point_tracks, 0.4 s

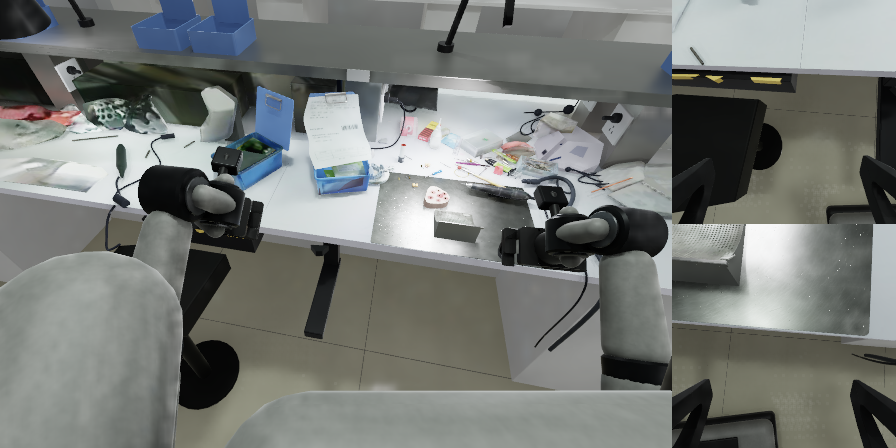R 370 58 649, 6 20 98, 99 8 -8, 89. L -204 -10 628, -11 11 99, 98 17 9, 89. Base. Camera 605, 0 -70 -72
0: (562.5, 245.2, 0.531)
1: (496.7, 251.2, 0.653)
2: (554.7, 256.3, 0.644)
10: (211.8, 209.3, 0.510)
11: (257.3, 223.9, 0.633)
12: (199.3, 213.9, 0.624)
base: (0.000, 0.000, 0.000)

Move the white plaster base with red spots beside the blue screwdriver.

0: (562.6, 245.2, 0.531)
1: (496.8, 251.3, 0.653)
2: (554.8, 256.4, 0.644)
10: (211.6, 209.3, 0.510)
11: (257.3, 223.9, 0.633)
12: (199.3, 213.9, 0.624)
base: (0.020, 0.000, 0.019)
